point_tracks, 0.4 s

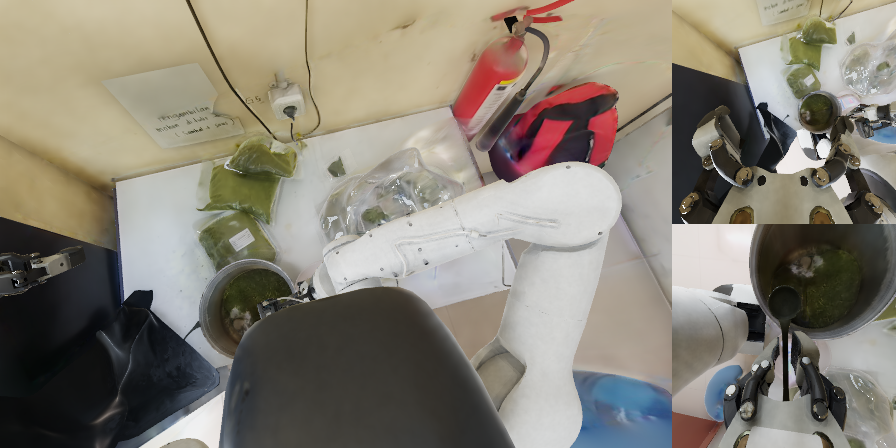R -84 194 746, -46 49 74, -38 -86 33, 15. L -402 37 442, 1 -31 95, 100 0 -1, 120. Camera 951, 0 -27 -96
0: (321.6, 292.3, 0.657)
1: (301.5, 317.7, 0.740)
2: (296.1, 302.7, 0.751)
10: (-71.7, 298.7, 0.328)
11: (86.7, 251.7, 0.441)
12: (-17.0, 251.5, 0.443)

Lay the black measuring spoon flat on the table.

0: (381.6, 280.1, 0.683)
1: (350.9, 303.5, 0.762)
2: (348.1, 295.2, 0.770)
